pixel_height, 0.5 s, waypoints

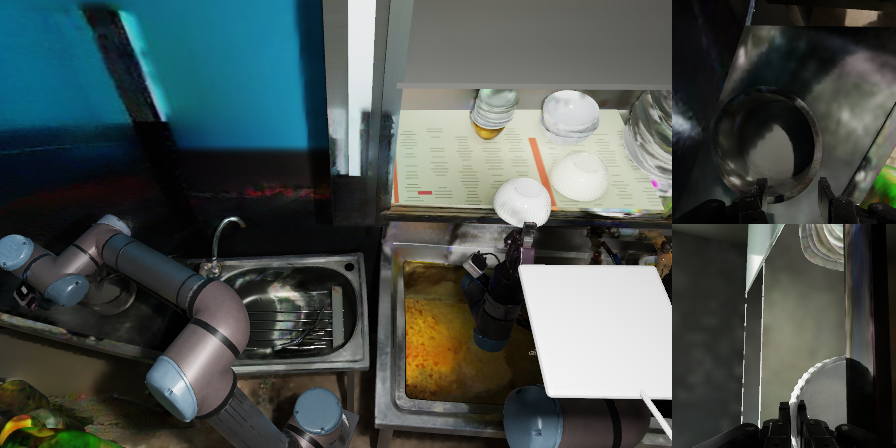R 352 779 567, 9 -94 34, 5 34 94, 8. L -724 1153 662, -7 96 27, 22 28 -93, 44. Camera 1340, -2 80 60, 100 2 0

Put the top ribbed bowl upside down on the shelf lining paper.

R527226557499500500492 L078286187500500500501
